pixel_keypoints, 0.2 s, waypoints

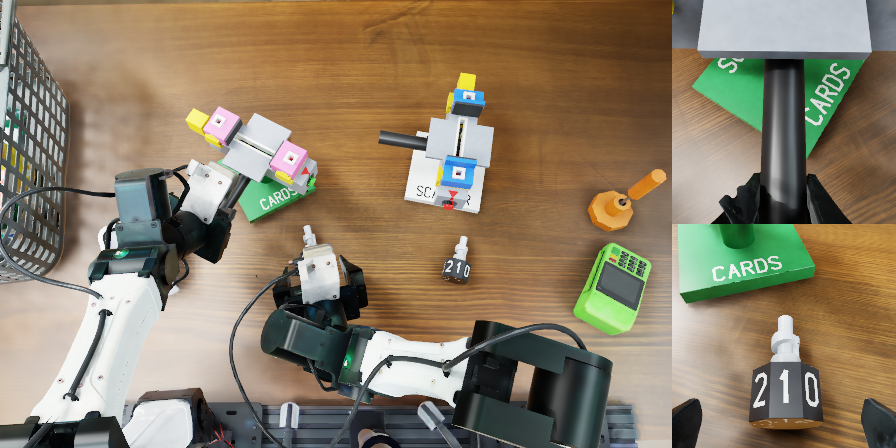R -32 71 881, -18 -60 78, 98 -21 5, 83. L -171 -19 860, 33 -31 89, 87 46 -16, 20. Camera 906, -1 -30 -95

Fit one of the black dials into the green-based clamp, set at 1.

R492645514446575513513551513 L343520500397489501379473499
